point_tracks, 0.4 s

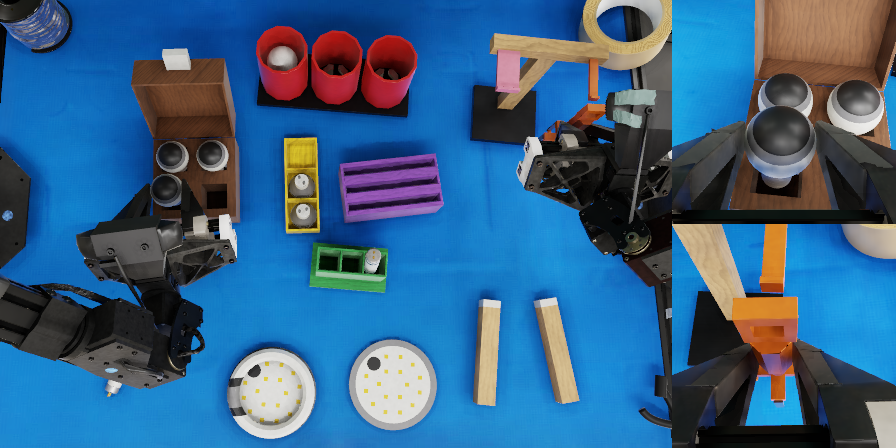R 269 -109 675, -1 -66 75, 100 4 5, 17. L -194 -39 682, -13 -83 54, 99 -13 3, 36. Camera 757, 4 -17 -98
0: (611.7, 193.6, 0.584)
1: (557.9, 127.0, 0.674)
2: (589.6, 128.5, 0.675)
10: (163.0, 283.0, 0.617)
11: (190.3, 186.9, 0.683)
12: (141.8, 193.3, 0.681)

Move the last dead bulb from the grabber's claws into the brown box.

0: (611.7, 193.6, 0.584)
1: (565.1, 127.3, 0.674)
2: (582.4, 128.1, 0.675)
10: (163.6, 283.8, 0.623)
11: (174.4, 189.8, 0.687)
12: (157.0, 192.1, 0.686)
